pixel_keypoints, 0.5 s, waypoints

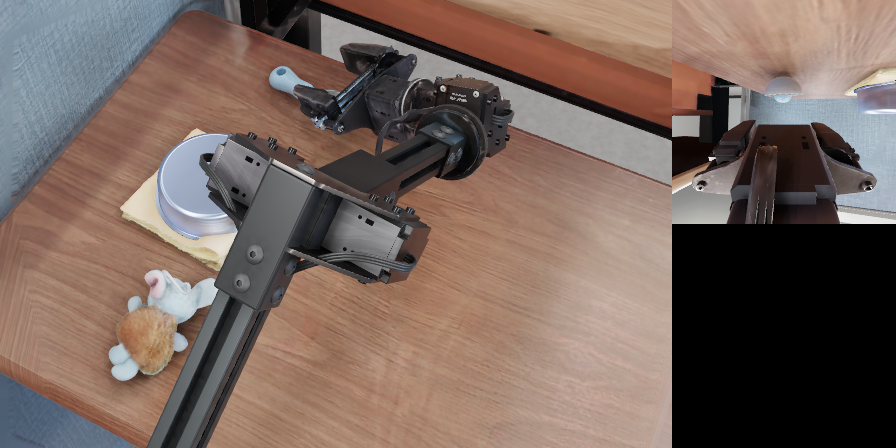R -3 -122 766, -69 -30 66, -66 64 -40, 54. Camera 633, 0 -54 -84

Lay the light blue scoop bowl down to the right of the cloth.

R598319503523234505461311503
